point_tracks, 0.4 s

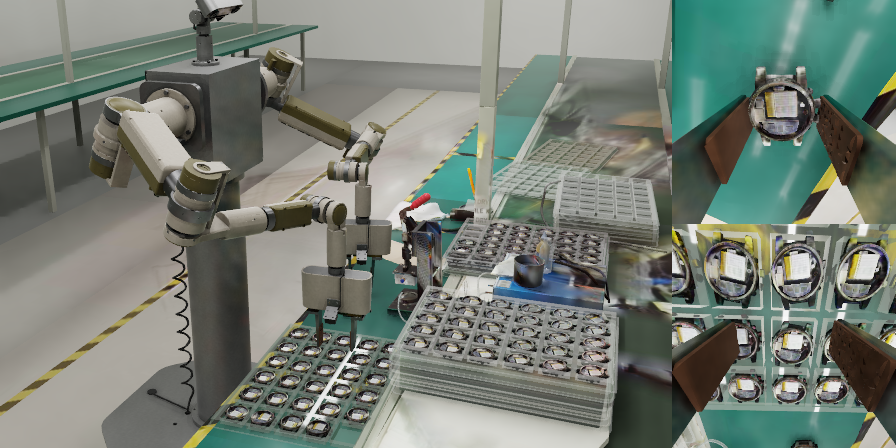R 1 259 1716, 0 94 34, -96 -10 26, 67. L 67 152 2066, -1 94 33, -100 -2 3, 48. Camera 896, 0 -94 -34
0: (336.5, 292.1, 1.675)
1: (355.5, 344.4, 1.704)
2: (317.6, 339.0, 1.727)
10: (362.1, 238.8, 2.027)
11: (348.4, 280.9, 2.067)
12: (373.8, 281.5, 2.065)

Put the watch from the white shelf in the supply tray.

0: (342.9, 270.3, 1.785)
1: (360.9, 319.3, 1.816)
2: (325.0, 315.0, 1.837)
10: (396.1, 219.2, 2.089)
11: (385.5, 261.9, 2.121)
12: (404.8, 259.3, 2.137)
